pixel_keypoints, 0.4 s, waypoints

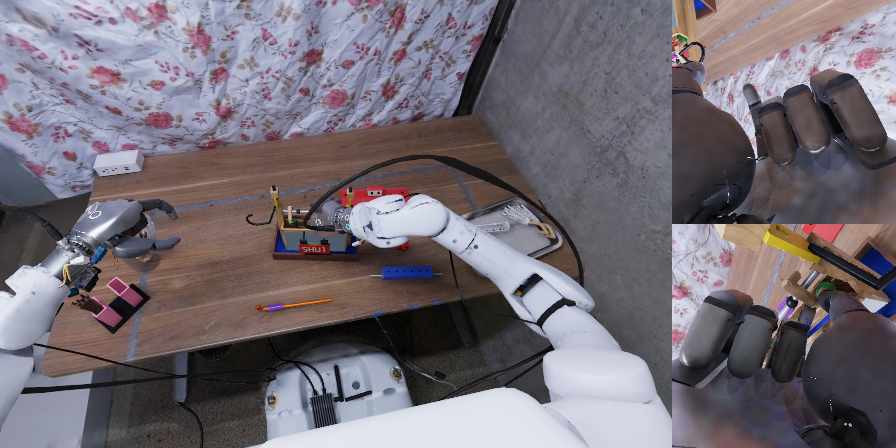R 1 -8 884, 24 -18 96, 95 24 -19, 6, tips -40 -147 232, -40 -164 235, -20 -140 138, -1 -141 133, 16 -150 128. L -340 11 694, 30 24 92, -28 -90 33, 41, tips -87 137 214, -87 191 219, -43 153 124, -25 150 119, -9 162 112. Camera 878, 0 -57 -83

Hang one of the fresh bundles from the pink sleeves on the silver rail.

R488511502497496501503498503t500500500i500500500m500500500r500500500 L285486501335487502338531499t500500500i500499500
